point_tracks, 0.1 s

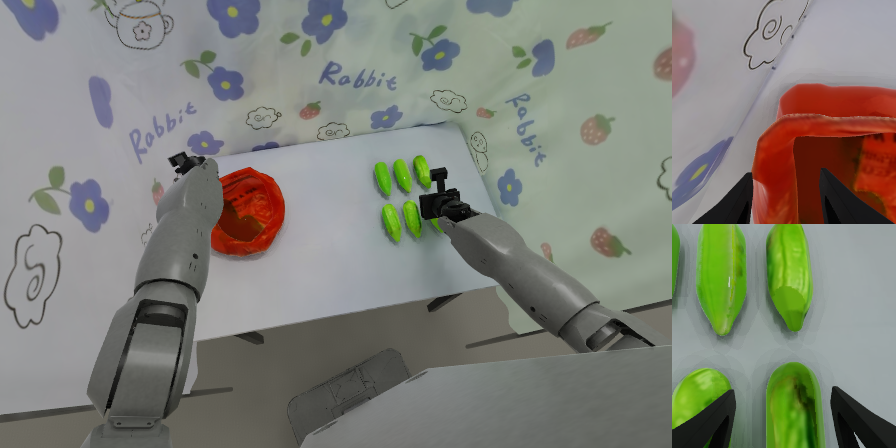R 294 -77 1004, 1 -30 95, 98 -18 -6, 60. L -387 -74 927, -40 17 90, 75 -51 42, 40. Base. Head -26 65. Camera 954, 0 -42 -91
0: (445.4, 208.8, 0.890)
1: (420.0, 200.9, 1.007)
2: (446.5, 196.1, 1.002)
10: (198.3, 185.6, 0.819)
11: (207.2, 192.3, 0.940)
12: (187.3, 202.6, 0.914)
base: (0.000, 0.000, 0.000)
head: (-0.446, 1.140)

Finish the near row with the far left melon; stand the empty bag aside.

0: (448.1, 212.7, 0.874)
1: (421.5, 199.6, 0.985)
2: (448.8, 194.6, 0.980)
10: (200.1, 189.7, 0.808)
11: (206.2, 192.0, 0.928)
12: (186.0, 202.5, 0.902)
head: (-0.446, 1.139)
